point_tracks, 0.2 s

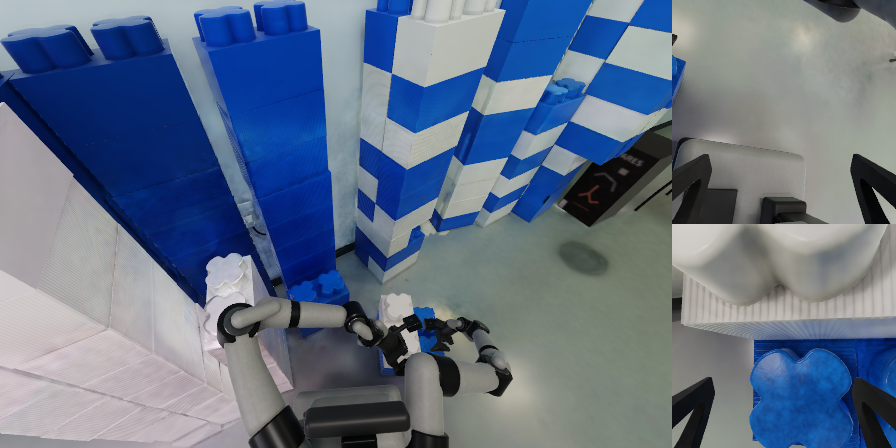R 420 518 1179, -52 68 52, 2 -60 80, 89. L 218 398 777, 71 64 29, 15 27 -95, 89. Camera 1546, -3 -67 -75
0: (450.1, 327.3, 1.116)
1: (433.4, 352.1, 1.135)
2: (427.0, 328.8, 1.222)
10: (383.4, 338.4, 0.742)
11: (418.5, 374.5, 0.725)
12: (403.0, 346.1, 0.829)

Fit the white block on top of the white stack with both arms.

0: (450.0, 326.3, 1.116)
1: (433.3, 350.9, 1.137)
2: (426.9, 327.6, 1.223)
10: (388.1, 344.1, 0.764)
11: (423.3, 377.3, 0.750)
12: (406.4, 349.6, 0.853)
